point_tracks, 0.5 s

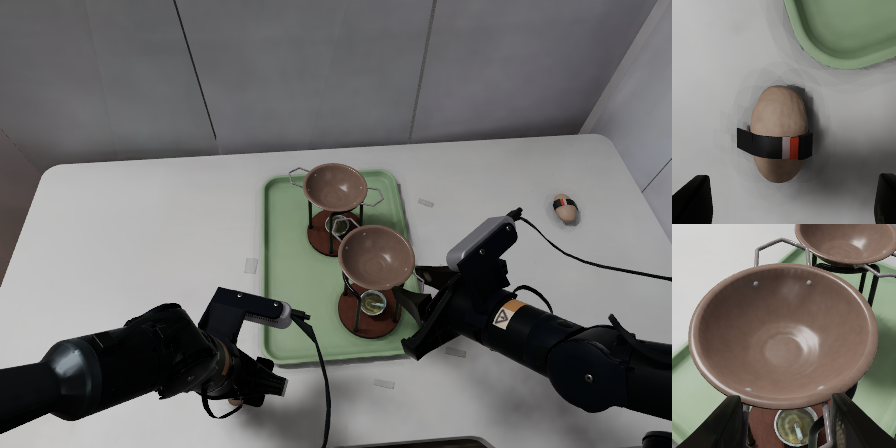R 96 76 568, -59 -21 78, 74 -52 43, 38. L -134 203 604, 5 42 91, 97 20 -15, 69. Camera 699, 0 -56 -83
0: (495.7, 320.5, 0.475)
1: (396.7, 298.0, 0.556)
2: (427.6, 271.5, 0.580)
10: (206.8, 364.1, 0.495)
11: (266.4, 384.7, 0.598)
12: (204.1, 368.1, 0.611)

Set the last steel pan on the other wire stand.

0: (492.1, 326.7, 0.486)
1: (401.9, 297.2, 0.572)
2: (420.0, 279.9, 0.585)
10: (206.0, 364.9, 0.497)
11: (265.5, 385.3, 0.599)
12: (202.2, 368.6, 0.612)
